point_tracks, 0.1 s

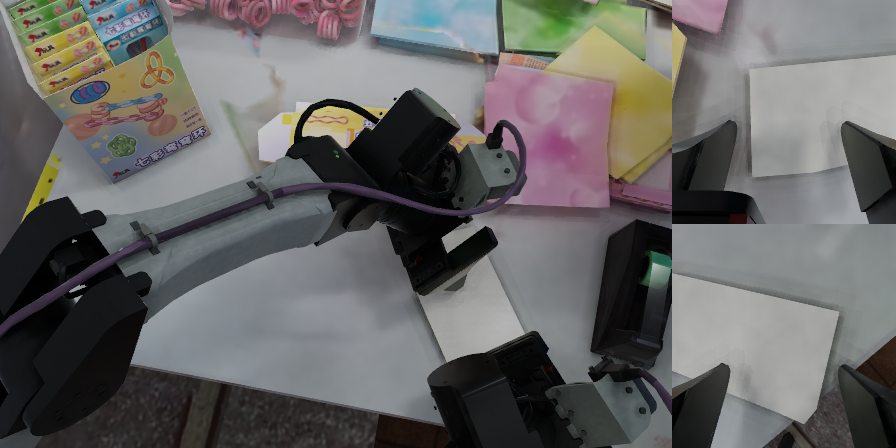R 185 186 645, 45 -22 87, 53 84 -6, 87. L 129 29 713, 71 28 65, 21 79 -57, 87. Camera 697, 0 -39 -92
0: (482.9, 460.5, 0.541)
1: (481.8, 354.9, 0.648)
2: (536.9, 441.2, 0.642)
10: (377.5, 220.4, 0.635)
11: (459.7, 287.5, 0.683)
12: (431.0, 213.4, 0.744)

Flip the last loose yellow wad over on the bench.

0: (482.7, 460.2, 0.542)
1: (481.0, 355.4, 0.650)
2: (536.0, 441.6, 0.643)
10: (376.1, 222.5, 0.638)
11: (457.3, 289.3, 0.687)
12: (428.1, 216.0, 0.748)
